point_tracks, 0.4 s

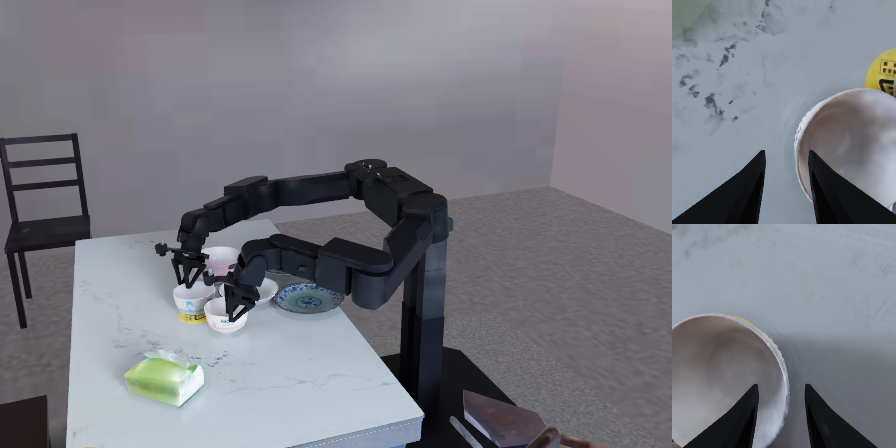R -417 164 1812, -16 99 0, -68 -11 72, 35. L -259 224 1627, -39 87 32, -32 -45 83, 34. Base. Camera 841, 0 -94 -34
0: (192.5, 240.4, 1.813)
1: (190.6, 284.9, 1.792)
2: (180.3, 281.4, 1.832)
10: (248.2, 273.4, 1.588)
11: (229.6, 307.9, 1.649)
12: (233.8, 320.3, 1.604)
base: (0.000, 0.000, 0.000)

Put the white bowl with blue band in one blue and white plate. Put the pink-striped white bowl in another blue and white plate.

0: (191.1, 243.8, 1.814)
1: (189.0, 288.3, 1.794)
2: (179.0, 284.7, 1.833)
10: (246.1, 277.2, 1.590)
11: (228.0, 311.6, 1.651)
12: (232.2, 324.1, 1.606)
base: (0.000, 0.000, -0.001)
